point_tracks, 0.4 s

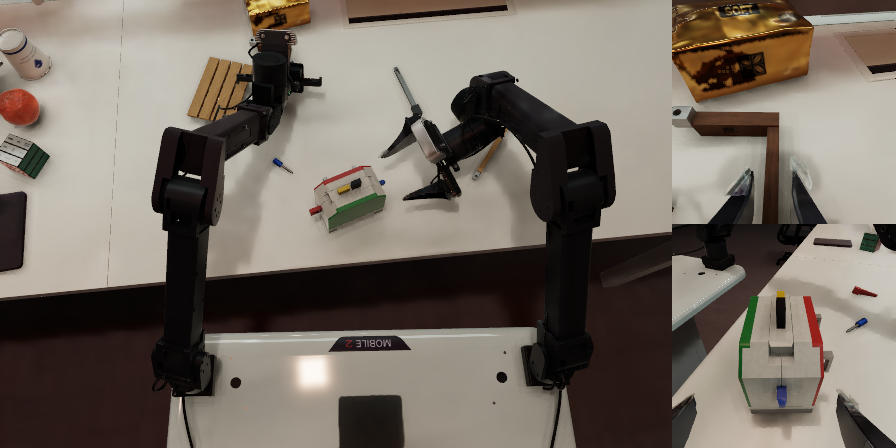R 114 -90 891, -87 46 18, -40 -87 30, 86. L -108 -339 1037, 9 -67 74, 100 8 -5, 25. Camera 902, -1 -33 -95
0: (458.3, 142.5, 0.870)
1: (411.4, 199.6, 0.875)
2: (385.9, 151.0, 0.907)
10: (275.1, 91.1, 0.949)
11: (295.8, 65.4, 1.036)
12: (274.9, 64.0, 1.038)

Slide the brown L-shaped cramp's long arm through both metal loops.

0: (458.3, 142.5, 0.870)
1: (411.5, 199.8, 0.875)
2: (385.8, 150.7, 0.907)
10: (276.2, 85.3, 0.963)
11: (296.3, 61.0, 1.052)
12: (275.1, 59.7, 1.053)
